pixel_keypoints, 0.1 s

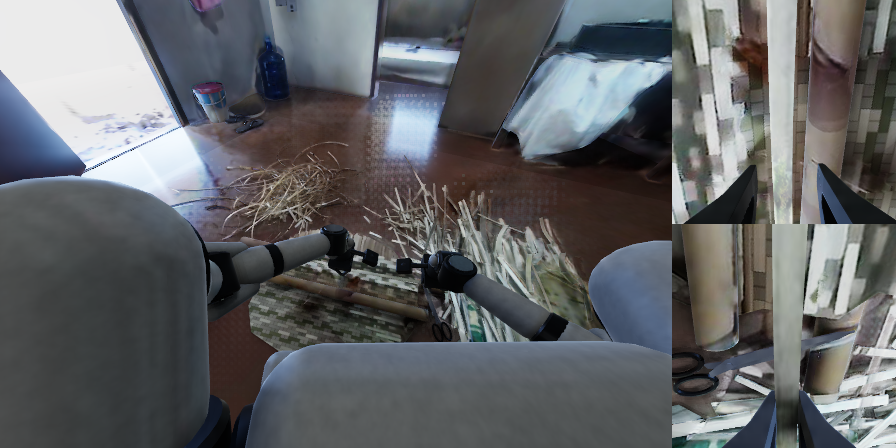R 288 185 707, 7 61 79, 19 -79 59, 10. L 24 151 756, 6 68 73, -23 72 -66, 31. Base. Camera 776, -1 -70 -71

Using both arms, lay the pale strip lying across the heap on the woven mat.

R603562500592593504591584496 L505535500505575505509560496
